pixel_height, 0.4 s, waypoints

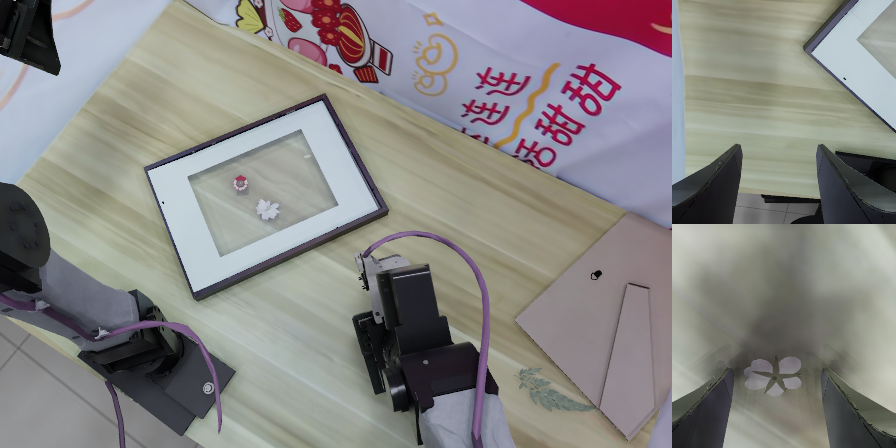R 86 683 29, -7 97 25, 96 -1 29, 49. L -325 429 337, 15 93 33, 92 -1 -40, 42. Camera 699, 0 95 31, 100 0 0

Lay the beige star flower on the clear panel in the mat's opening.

R397361012498501500451 L035053270500500500501
